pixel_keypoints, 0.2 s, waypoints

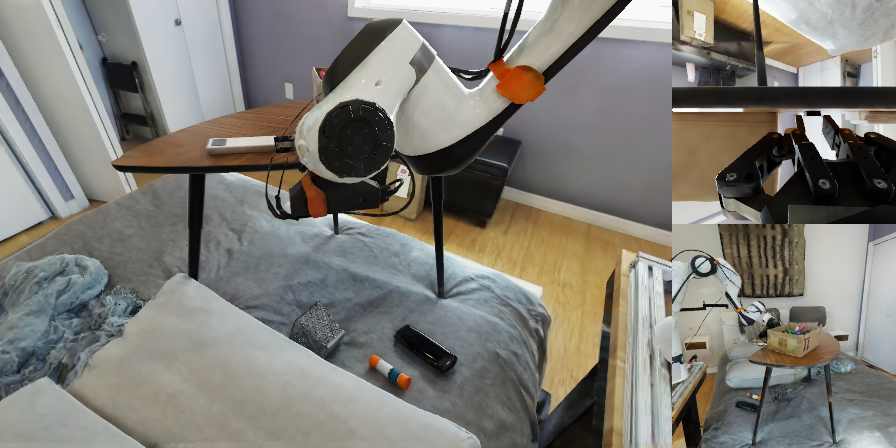R -49 -155 614, -20 -24 95, -98 11 -18, 23. Camera 259, 1 -80 -59

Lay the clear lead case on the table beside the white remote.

R485375493490374497459377492
